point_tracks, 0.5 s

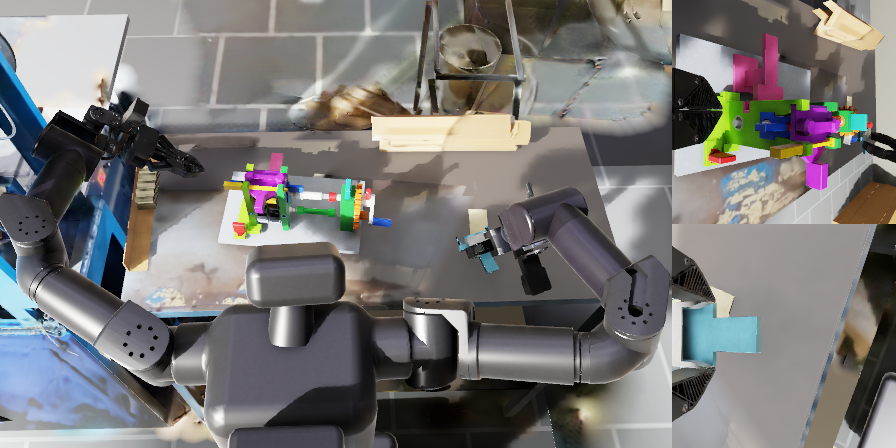R 346 60 1368, -13 21 97, -94 29 -19, 58. L -327 -126 1378, 82 37 45, -9 85 -52, 0. Camera 1276, 0 -52 -85
0: (504.5, 240.3, 1.252)
1: (498.4, 244.7, 1.375)
2: (468.7, 254.4, 1.361)
10: (149.0, 149.4, 1.324)
11: (196.8, 174.3, 1.373)
12: (198.6, 167.5, 1.383)

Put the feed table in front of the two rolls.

0: (481.5, 244.2, 1.234)
1: (475.9, 249.8, 1.356)
2: (450.6, 257.3, 1.345)
10: (148.1, 149.1, 1.324)
11: (196.0, 173.9, 1.373)
12: (197.8, 167.2, 1.383)
